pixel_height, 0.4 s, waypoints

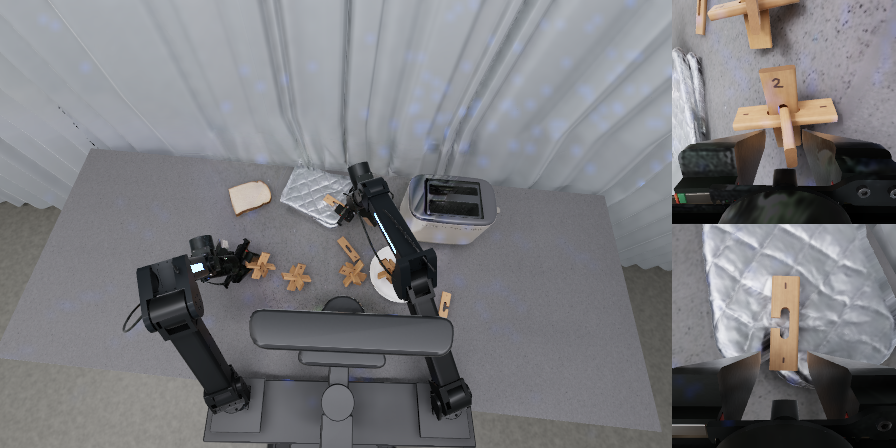R 40 978 481, -31 92 25, 57 -4 82, 41. L -242 1018 304, 53 77 35, -48 62 -62, 37. Camera 1054, 1 92 39, 100 -1 0

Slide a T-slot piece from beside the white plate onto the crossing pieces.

R345207076499501500501 L252262046500501500501
